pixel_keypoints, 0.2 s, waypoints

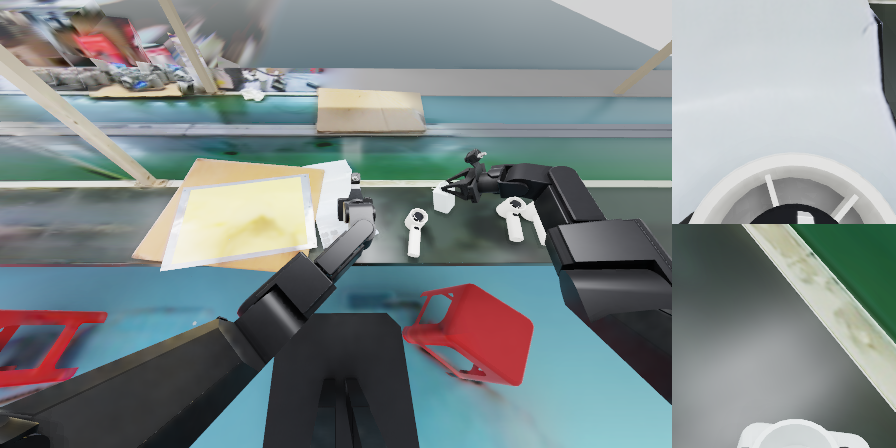R 356 -123 602, -60 -8 80, 56 -75 34, 28. L 55 -61 645, -3 -23 97, 100 -3 2, 58. Base. Camera 571, 1 -50 -87

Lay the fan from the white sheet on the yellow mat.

R655438485606451495609444481 L517472471517466477507466478
